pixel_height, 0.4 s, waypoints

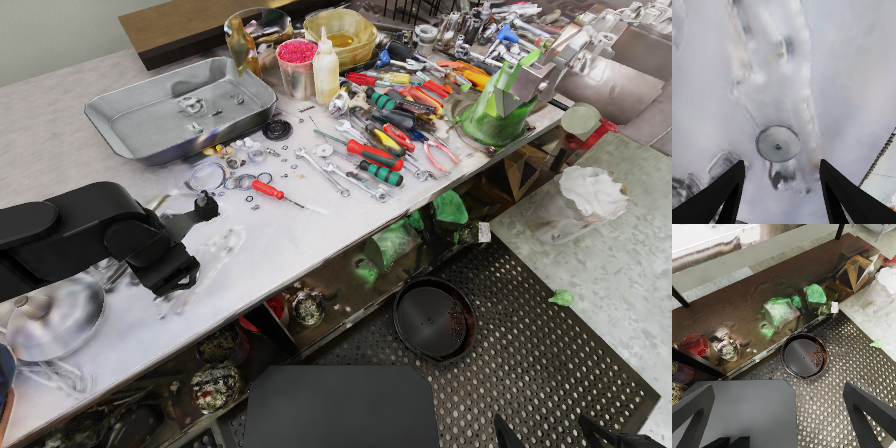R 248 421 -34, 0 63 77, 100 0 -1, 99. L -252 462 174, 0 100 0, 71 0 -70, 57. Base. Camera 499, 1 87 49, 100 -1 0

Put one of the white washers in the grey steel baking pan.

R544427078500500500499 L181270035500500500501 B500500500
